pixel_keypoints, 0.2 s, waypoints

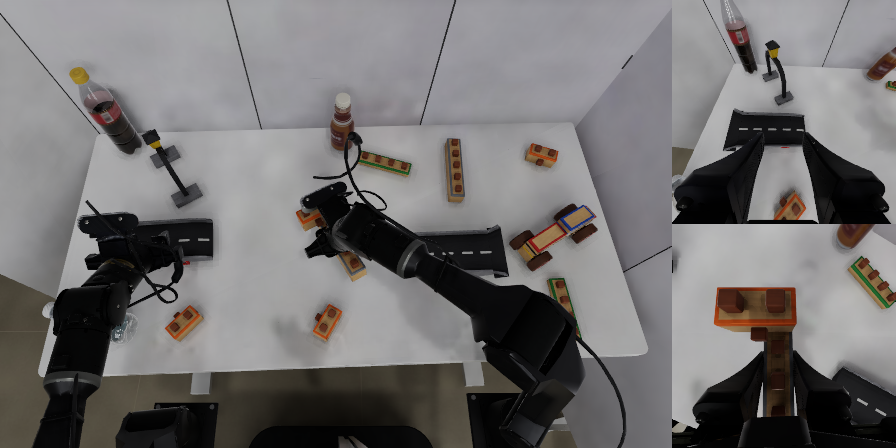R -1 26 821, -17 9 98, 88 -44 19, 31. L -325 27 729, -8 -36 93, 99 -9 5, 47. Camera 852, 0 -43 -90

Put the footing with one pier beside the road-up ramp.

R521525520503526523521519515 L288571500337520500295525500
